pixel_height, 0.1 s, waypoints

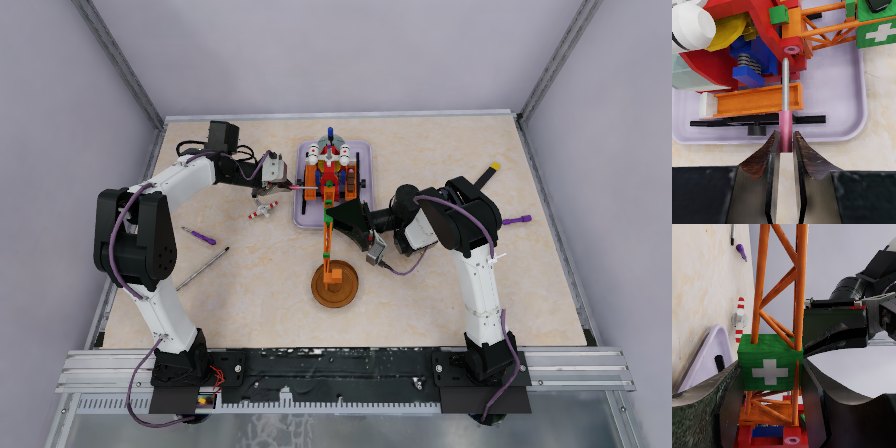R -30 776 450, -97 -1 -24, 1 -100 1, 44. L -139 744 530, 87 48 14, -3 32 -95, 11. Camera 855, -2 87 49, 100 2 0

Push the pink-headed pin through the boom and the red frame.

R331219080501501500456 L289187109499500501489
